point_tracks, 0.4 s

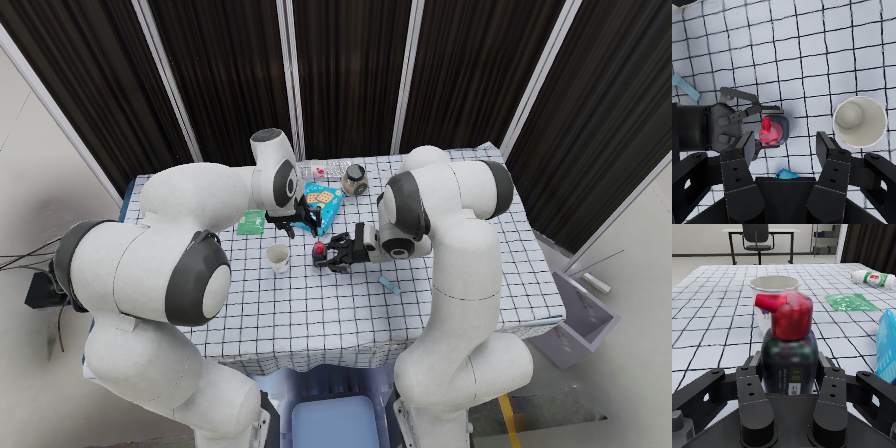R -42 97 1232, -94 15 32, 6 -82 56, 44. L -91 25 1108, 18 67 72, -98 7 19, 55. Camera 1114, -1 -57 -82
0: (359.6, 250.6, 1.194)
1: (321.4, 264.9, 1.214)
2: (323.0, 246.7, 1.250)
10: (291.6, 202.2, 1.022)
11: (290.0, 233.7, 1.115)
12: (316.1, 232.0, 1.101)

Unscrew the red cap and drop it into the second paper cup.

0: (359.6, 250.6, 1.194)
1: (321.9, 259.2, 1.225)
2: (322.5, 252.2, 1.239)
10: (317.4, 207.7, 1.036)
11: (306.8, 230.2, 1.141)
12: (331.8, 237.1, 1.127)
